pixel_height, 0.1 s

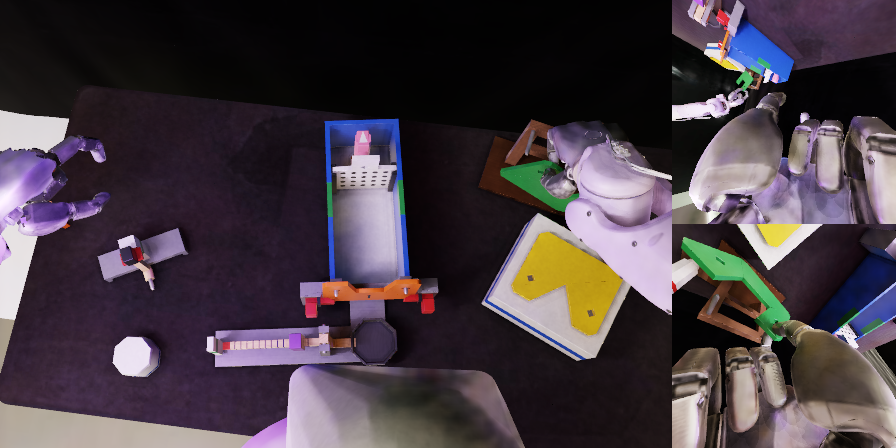R 324 845 344, 5 100 7, -40 8 -91, 5, tips -50 -88 190, -45 -97 190, -28 -77 100, -9 -79 93, 10 -87 83. L -323 760 293, 54 79 29, -14 -26 96, 42, tips -53 71 198, -51 121 199, -23 75 103, -3 77 97, 16 85 87. Camera 1045, 0 96 29, 100 0 0

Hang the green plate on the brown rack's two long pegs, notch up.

R534158186482498471495i500500500 L098178285500500500502t500501500i500500500
